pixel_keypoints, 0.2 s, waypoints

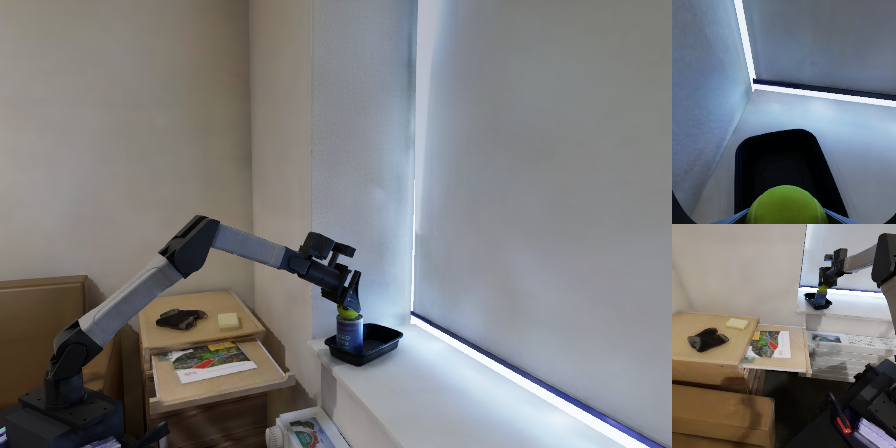R 39 227 1213, 71 41 57, 58 12 -81, 57. Camera 574, 1 -99 -13

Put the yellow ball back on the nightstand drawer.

R478582497504598494517607501
